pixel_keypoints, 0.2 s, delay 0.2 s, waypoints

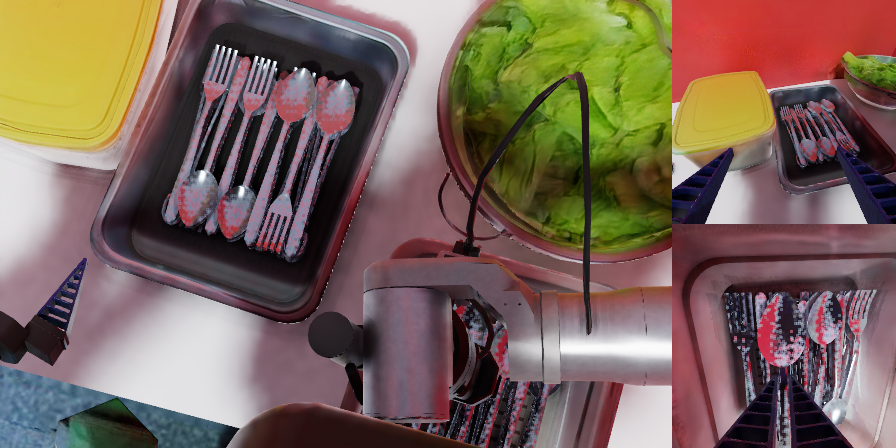R 116 157 1030, 23 17 96, 93 25 -27, 13. L -280 14 918, 48 -76 45, 87 48 -12, 103. Camera 1130, 0 -21 -98

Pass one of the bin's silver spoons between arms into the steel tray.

R586703481594705481612713485 L145682511261558513187494508
